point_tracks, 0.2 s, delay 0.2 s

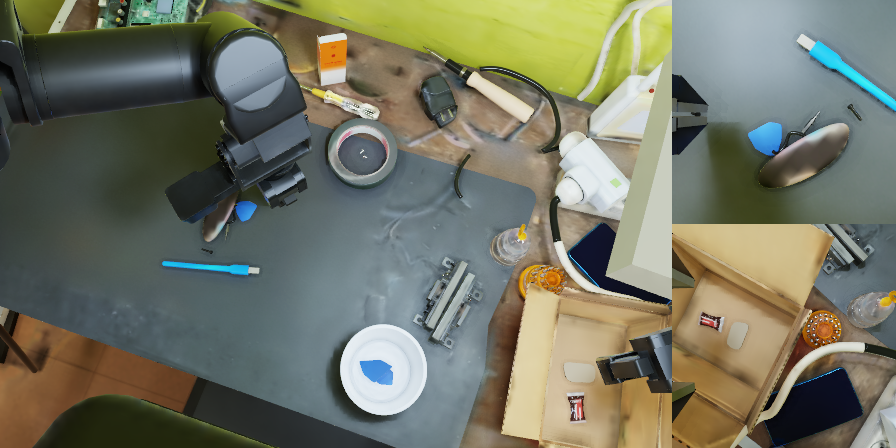R 336 151 679, -1 27 96, 96 -27 8, 69. L -79 -43 863, 1 26 97, -52 -82 23, 3. Camera 873, 0 -27 -96
0: (699.5, 352.2, 0.563)
1: (599.9, 370.6, 0.675)
2: (673.4, 347.3, 0.682)
10: (271.2, 163.3, 0.747)
11: (276.5, 186.7, 0.866)
12: (284.7, 200.1, 0.860)

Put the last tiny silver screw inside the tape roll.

0: (699.5, 352.0, 0.563)
1: (599.5, 370.5, 0.675)
2: (673.8, 347.0, 0.682)
10: (326.4, 128.9, 0.761)
11: (327.1, 154.6, 0.880)
12: (336.2, 164.4, 0.876)
